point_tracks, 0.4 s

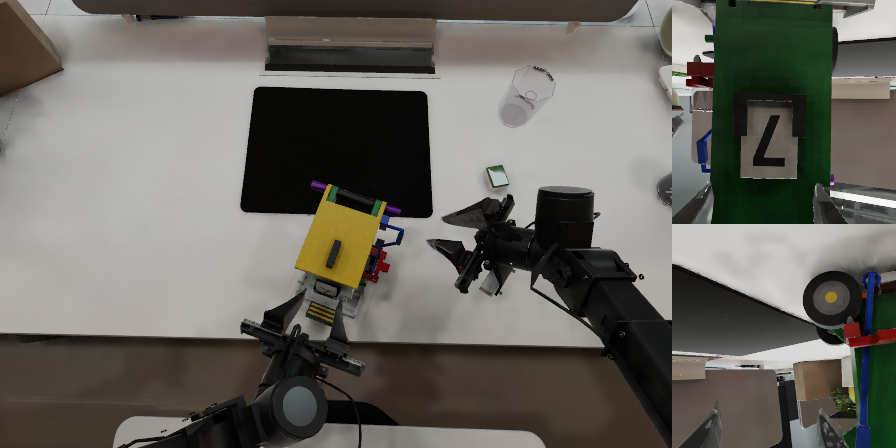R 165 12 678, -70 -16 70, -56 73 -40, 49. L -22 111 619, 32 -67 67, -94 -32 13, 49. Camera 756, 0 -35 -94
0: (516.3, 246.5, 0.594)
1: (450.8, 216.0, 0.692)
2: (430.6, 247.9, 0.665)
10: (288.2, 376.8, 0.538)
11: (298.8, 293.2, 0.623)
12: (343.6, 309.5, 0.614)

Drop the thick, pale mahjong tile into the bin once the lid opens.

0: (530.9, 197.9, 0.619)
1: (489.2, 186.1, 0.739)
2: (458.4, 203.3, 0.718)
10: (290.9, 367.1, 0.544)
11: (288.5, 282.5, 0.634)
12: (357.3, 308.0, 0.622)
